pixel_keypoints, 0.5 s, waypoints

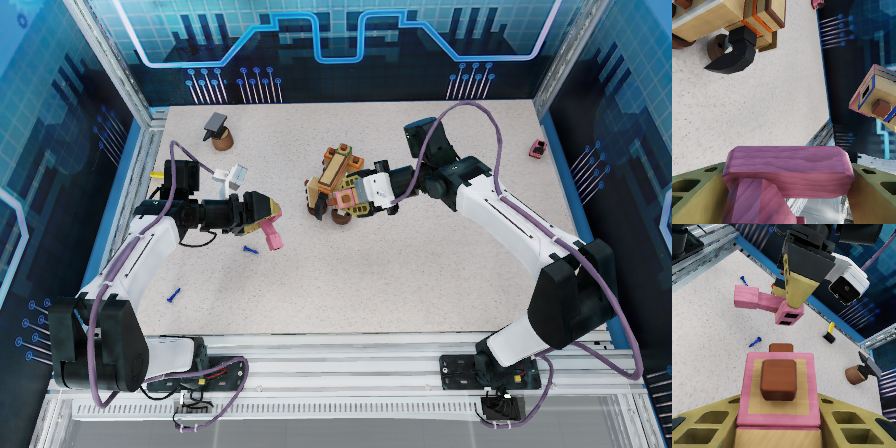R 22 -50 809, -91 22 34, -26 -96 -9, 31. L -135 -18 860, 88 0 48, 46 -28 -84, 60. Camera 933, -2 -49 -87

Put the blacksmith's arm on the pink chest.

R572437500514475499509447501 L394480471462478434457479436
